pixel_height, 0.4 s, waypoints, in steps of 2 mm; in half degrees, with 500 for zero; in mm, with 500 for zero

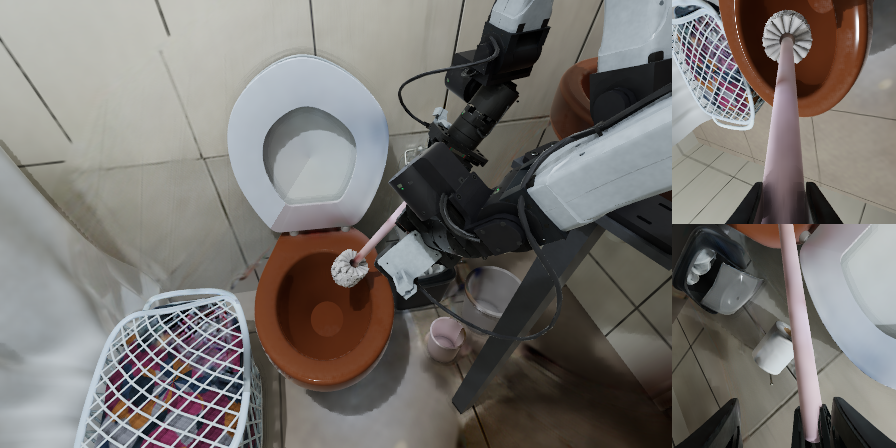R 121 415 390, -7 70 71, -72 -53 45, 44. L 154 415 504, -53 83 -19, 85 53 -5, 21. Camera 1122, -3 72 69, 100 4 0

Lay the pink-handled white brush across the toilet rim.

R422226354500500500499 L420193347492501508479
